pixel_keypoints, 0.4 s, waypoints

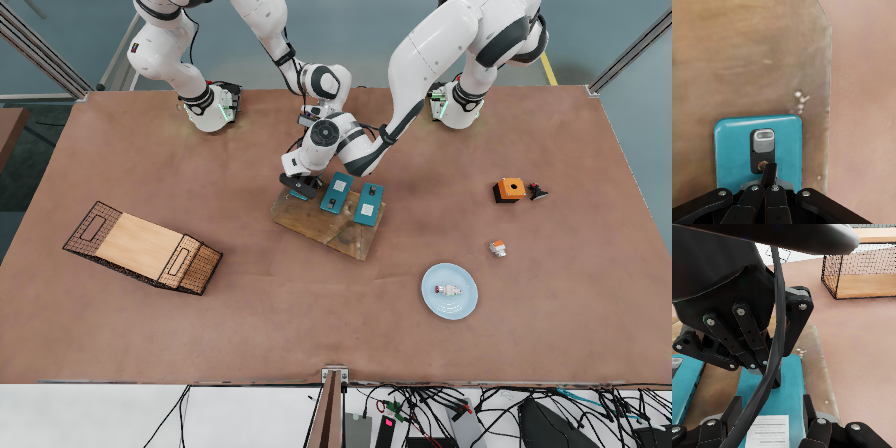R -103 -197 970, -37 91 21, -90 -40 15, 55. L -123 -147 968, -29 20 94, -86 -49 -16, 0. Camera 934, -2 -35 -94

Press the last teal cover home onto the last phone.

R485375511476424514471421506 L474422504466440505468441503
